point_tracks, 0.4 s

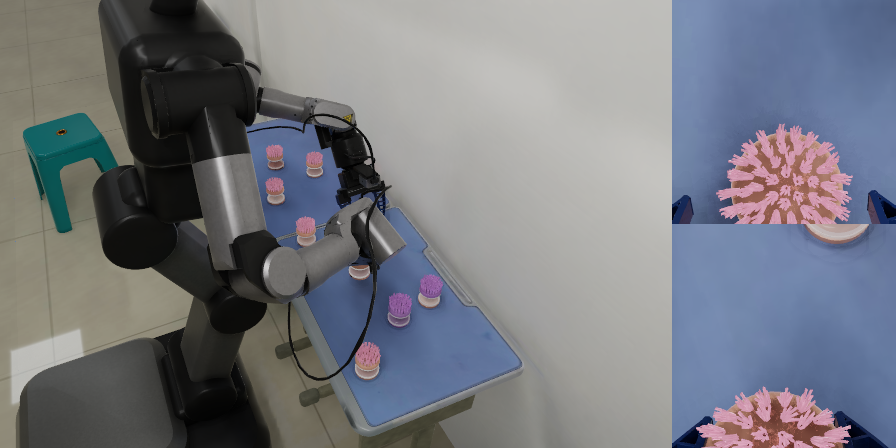R 57 90 1287, -5 24 97, 100 -6 6, 50. L 85 -12 1430, 27 95 15, -89 31 -35, 74. Camera 997, 0 -75 -66
0: (364.6, 251.6, 1.171)
1: (345.1, 262.3, 1.285)
2: (374.1, 260.4, 1.289)
10: (356.0, 176.2, 1.413)
11: (352.4, 225.1, 1.414)
12: (383.1, 214.4, 1.447)

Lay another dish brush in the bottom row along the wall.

0: (386.6, 232.0, 1.255)
1: (365.8, 244.7, 1.366)
2: (387.9, 241.3, 1.375)
10: (332.4, 151.0, 1.456)
11: (342.3, 197.5, 1.456)
12: (364.2, 180.8, 1.509)
